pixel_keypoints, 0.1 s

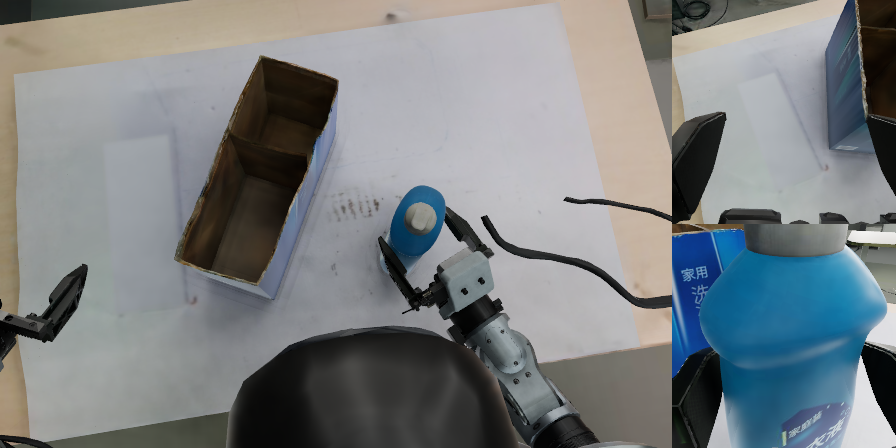R 89 4 696, -53 -80 28, 85 -51 13, 72. L -270 35 542, 24 -64 73, 96 25 -9, 82. Camera 798, 0 -22 -97

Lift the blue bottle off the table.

R637634497558519501595485494 L122721500
